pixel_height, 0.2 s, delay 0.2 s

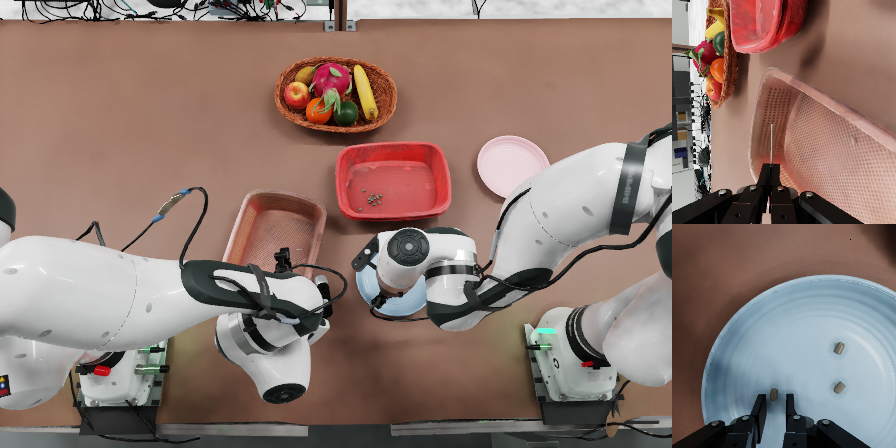R 128 1031 204, 1 100 0, 65 0 76, 21. L -119 912 267, -9 57 81, 7 82 -57, 4. Camera 1049, 0 94 35, 100 0 0

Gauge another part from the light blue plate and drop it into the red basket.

R388291020501500500500 L285254137500500500496
